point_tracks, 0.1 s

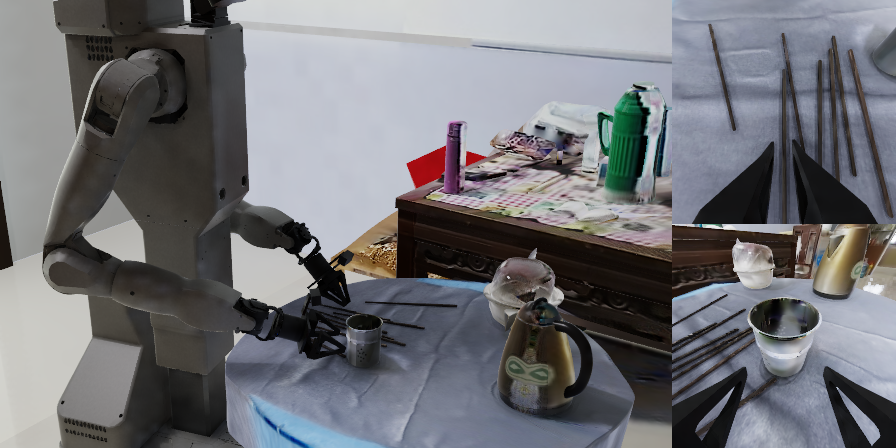R 4 271 1835, 93 28 24, 14 33 -93, 89. L 23 205 2095, 62 79 -5, -47 31 -83, 21. Camera 941, 0 -94 -34
0: (289.2, 327.5, 1.806)
1: (334.5, 329.3, 1.886)
2: (341.2, 351.4, 1.784)
10: (316.9, 265.3, 2.102)
11: (341.1, 303.9, 2.078)
12: (348.1, 297.9, 2.112)

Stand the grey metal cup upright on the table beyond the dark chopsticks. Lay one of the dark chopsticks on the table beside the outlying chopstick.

0: (301.5, 329.4, 1.812)
1: (346.9, 330.0, 1.890)
2: (353.9, 352.1, 1.788)
10: (316.8, 270.1, 2.107)
11: (340.8, 308.6, 2.082)
12: (348.0, 302.4, 2.118)
